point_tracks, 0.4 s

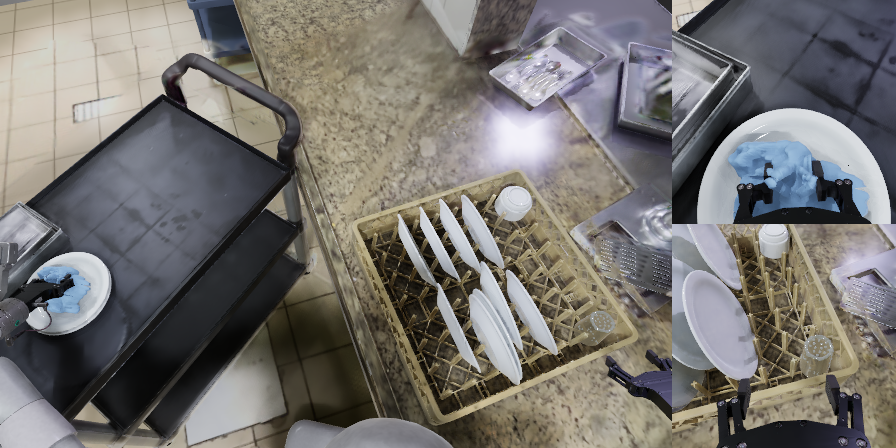R 547 253 787, -10 -43 90, 99 -14 5, 71. L -647 130 992, 0 -32 95, 100 0 0, 36. Camera 1041, 0 -49 -87
0: (688.3, 415.7, 0.679)
1: (609.7, 365.6, 0.785)
2: (656.7, 357.8, 0.789)
10: (20.8, 305.9, 0.878)
11: (69.2, 279.9, 0.992)
12: (45.0, 280.0, 0.992)

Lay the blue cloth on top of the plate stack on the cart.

10: (20.3, 305.7, 0.878)
11: (73.7, 279.8, 0.991)
12: (39.9, 279.7, 0.992)
